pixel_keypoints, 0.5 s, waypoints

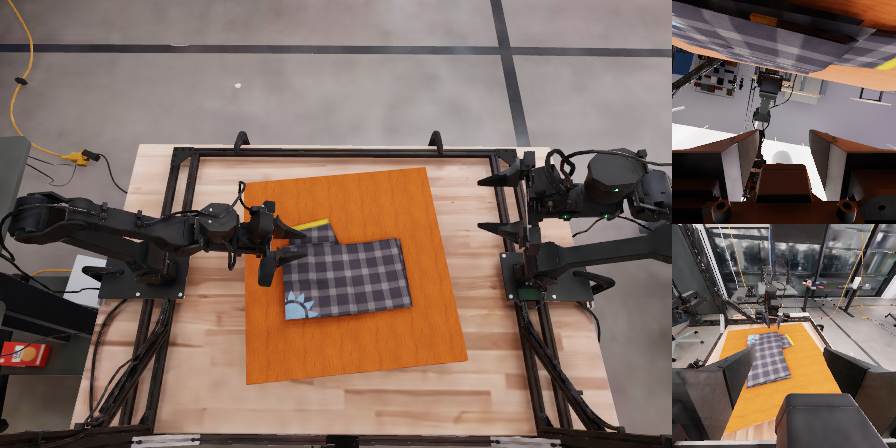R 261 -35 728, -94 2 35, 13 -90 40, 80. L -76 47 900, 96 10 26, -8 -81 58, 43. Camera 1024, 0 -41 -91

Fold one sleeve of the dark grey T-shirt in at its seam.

R724467500 L470511502514506532517539546
